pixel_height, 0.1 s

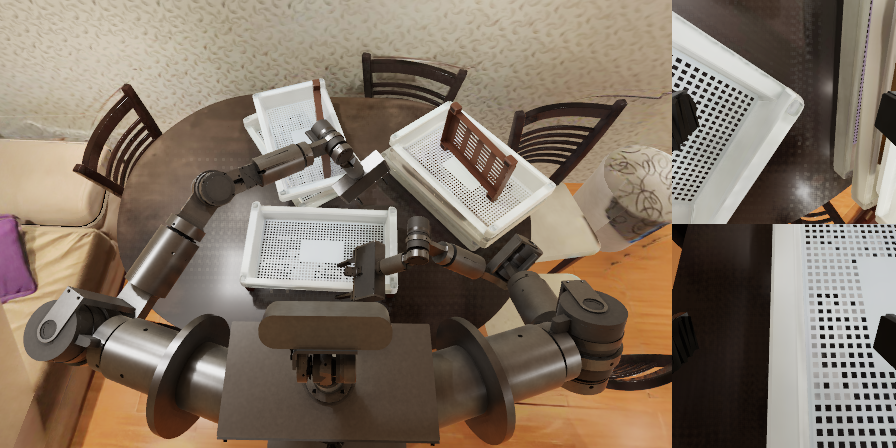R -5 1169 400, -67 74 5, 6 -1 100, 96. L 99 1088 673, 32 93 20, 78 -38 50, 96. Camera 1325, -1 89 45, 100 2 0

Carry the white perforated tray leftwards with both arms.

R341281156500500500500 L368199208486484497499
